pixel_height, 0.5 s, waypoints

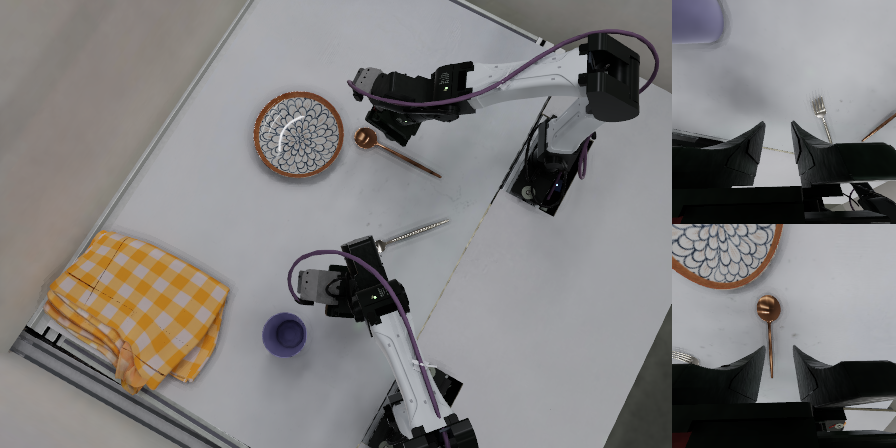R 109 1137 406, -42 89 19, 44 2 90, 42. L 36 1137 63, -33 94 10, 9 -7 99, 43. Camera 1224, -1 98 17, 100 1 0

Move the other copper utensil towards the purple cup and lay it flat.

R396119098504495503501 L380258073498463469499
